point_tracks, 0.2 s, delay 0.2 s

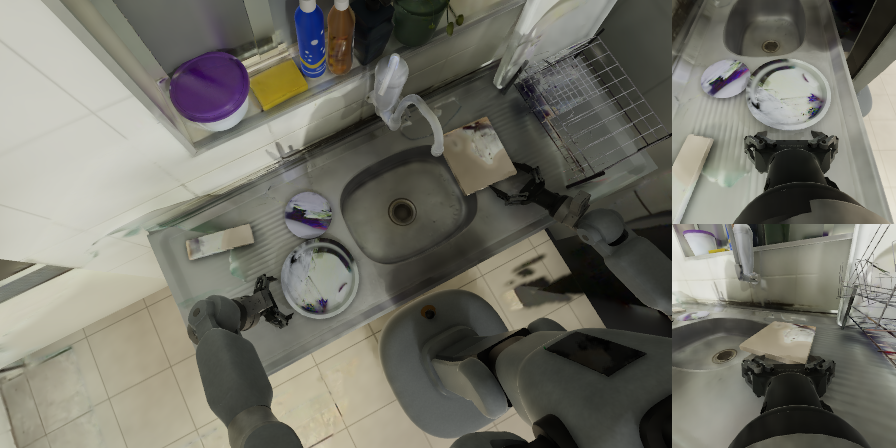R 495 -151 1123, -66 -55 50, 70 -70 15, 102. L -141 202 1045, 37 -1 93, 45 88 -17, 102. Camera 1076, 1 -20 -98
0: (537.7, 194.5, 1.063)
1: (487.5, 187.9, 1.114)
2: (513.1, 160.3, 1.132)
10: (262.2, 304.9, 0.934)
11: (295.1, 315.9, 1.035)
12: (276.6, 276.3, 1.056)

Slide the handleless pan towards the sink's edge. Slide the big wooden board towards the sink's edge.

0: (519.6, 190.0, 1.063)
1: (470.3, 183.4, 1.114)
2: (496.1, 156.0, 1.132)
10: (281.6, 296.0, 0.939)
11: (312.5, 308.2, 1.040)
12: (294.0, 268.8, 1.061)
